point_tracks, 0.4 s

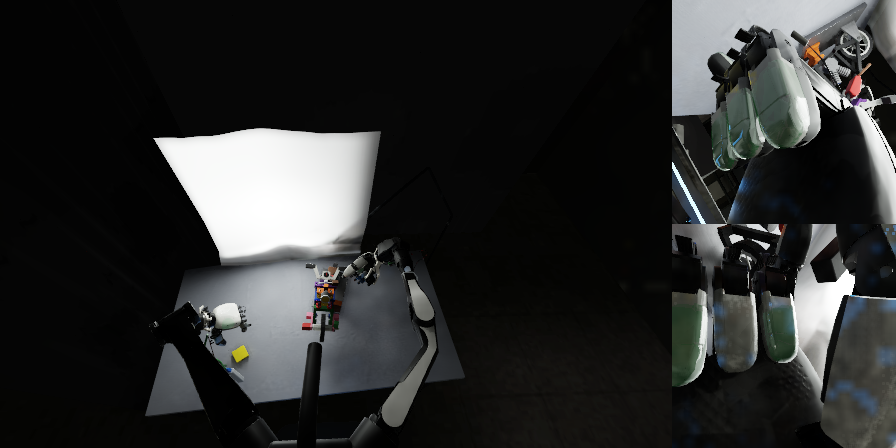R 38 204 1090, -99 -5 -12, 13 -39 -91, 23, tips 44 95 65, 48 50 72, 19 76 -1, 32 72 -13, 47 73 -29. L -397 431 1058, 19 87 47, 80 -41 44, 63, tips 11 -115 68, 17 -30 77, 9 -76 -4, 27 -74 -14, 44 -77 -30. Camera 1200, 1 -63 -78
0: (374.6, 275.7, 1.105)
1: (344.6, 276.0, 1.110)
2: (346.4, 273.6, 1.071)
3: (0.044, 0.095, 0.065)
4: (0.048, 0.050, 0.072)
5: (0.019, 0.076, -0.001)
6: (0.032, 0.072, -0.013)
7: (0.047, 0.073, -0.029)
10: (222.2, 312.9, 1.002)
11: (244.0, 328.8, 1.076)
12: (223.5, 341.3, 1.040)
13: (0.011, -0.115, 0.068)
14: (0.017, -0.030, 0.077)
15: (0.009, -0.076, -0.004)
16: (0.027, -0.074, -0.014)
17: (0.044, -0.077, -0.030)

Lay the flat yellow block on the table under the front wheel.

0: (374.6, 275.8, 1.105)
1: (344.5, 276.2, 1.112)
2: (346.5, 273.5, 1.068)
3: (0.044, 0.094, 0.064)
10: (220.5, 321.7, 1.036)
11: (244.7, 336.0, 1.105)
12: (223.3, 349.5, 1.072)
13: (0.011, -0.116, 0.068)
14: (0.017, -0.029, 0.077)
